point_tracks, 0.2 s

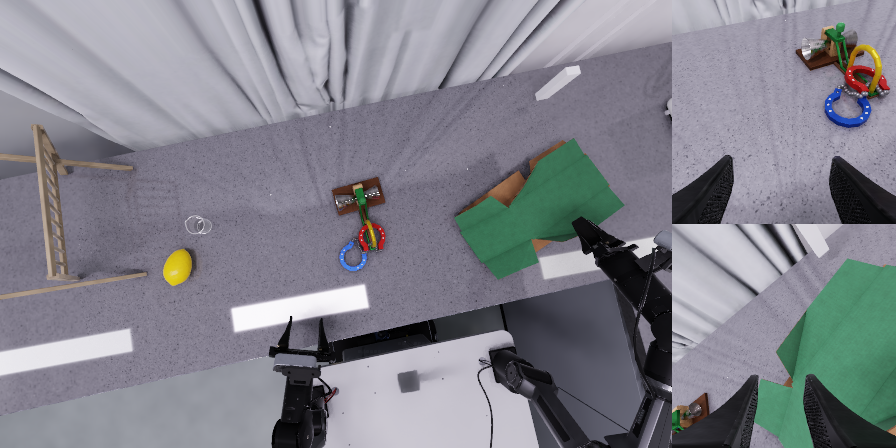R 505 4 629, -24 -77 59, 81 18 56, 32. L -70 229 723, 5 -82 58, 99 12 8, 64. Camera 867, 0 -8 -100
0: (633.0, 277.3, 0.558)
1: (580.5, 223.5, 0.615)
2: (589.6, 227.9, 0.644)
10: (300.0, 379.3, 0.654)
11: (323.8, 324.0, 0.726)
12: (288.0, 320.8, 0.720)

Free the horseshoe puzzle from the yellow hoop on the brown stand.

0: (638.9, 273.6, 0.572)
1: (595.4, 217.6, 0.629)
2: (603.0, 226.5, 0.660)
10: (302.8, 360.6, 0.636)
11: (330.9, 309.5, 0.712)
12: (296.9, 302.4, 0.709)
